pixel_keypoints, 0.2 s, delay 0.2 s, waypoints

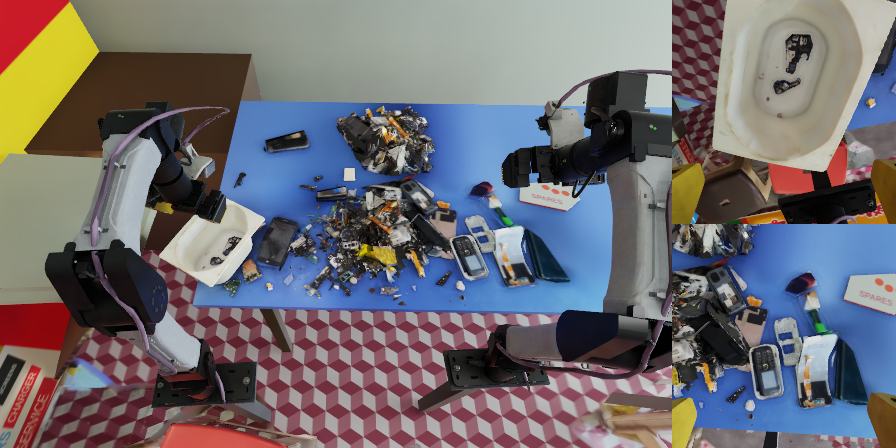R 372 -94 688, -2 4 100, 100 -7 2, 94. L -295 -22 765, 0 50 87, 97 20 -12, 93. Camera 857, 0 -53 -85

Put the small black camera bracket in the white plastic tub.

R744404500 L333431493384492494330475495
